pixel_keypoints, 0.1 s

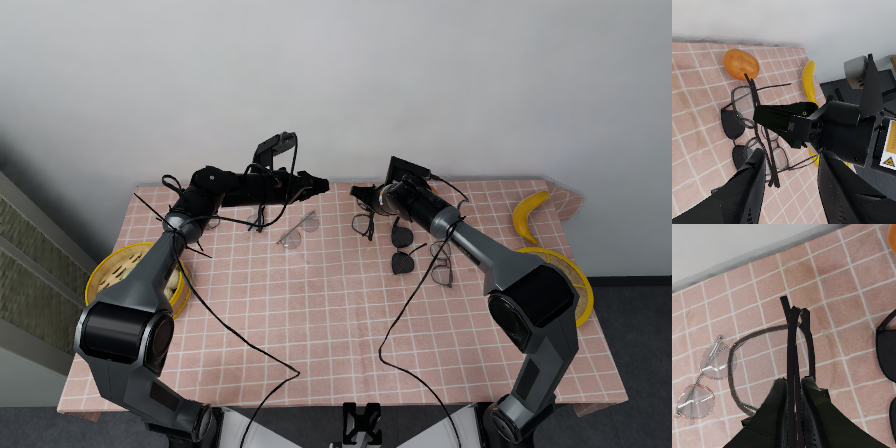R 87 -48 918, -17 0 98, 94 30 17, 8. L -35 -73 799, 80 -8 60, 59 -9 -80, 30. Camera 923, -1 -56 -83

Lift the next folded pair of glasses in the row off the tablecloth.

R568456456539449456547453458 L443427587505427554492440562
